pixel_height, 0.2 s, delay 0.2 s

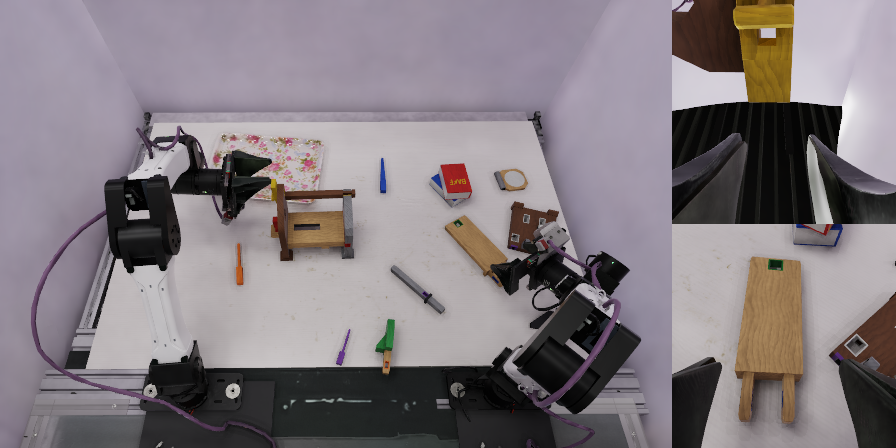R 389 867 457, -49 30 82, 84 -7 53, 85. L -144 739 583, 99 11 4, -4 3 100, 47. Camera 952, 0 85 53, 100 0 0

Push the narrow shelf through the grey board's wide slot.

R507262063493504504501 L266174212500500500500
